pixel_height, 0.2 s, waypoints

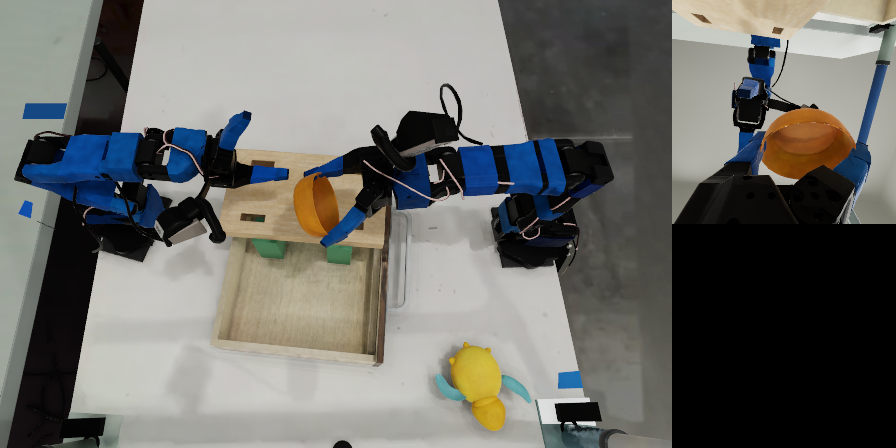R -28 421 218, -99 14 -4, 6 11 -99, 71. L -74 433 261, 99 16 -2, -16 99 -5, 98. Camera 635, -1 92 39, 100 1 0

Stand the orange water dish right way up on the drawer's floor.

R313214208505492488481 L277159209500500500501
